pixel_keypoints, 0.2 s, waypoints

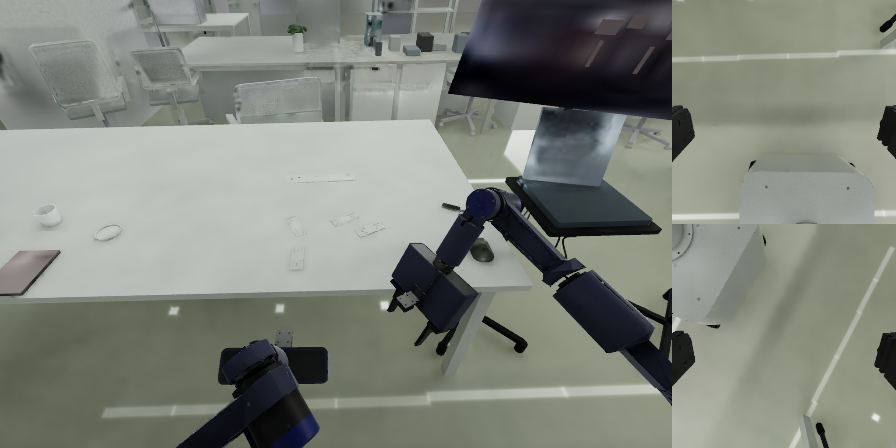R 142 201 653, -36 83 43, -48 -56 68, 82. L -86 259 575, 0 43 90, 100 -1 0, 82. Base. Camera 742, -1 -76 -64

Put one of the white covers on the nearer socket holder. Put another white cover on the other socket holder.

R598581500585675503556622497 L441711500481714500424715500 B510501500
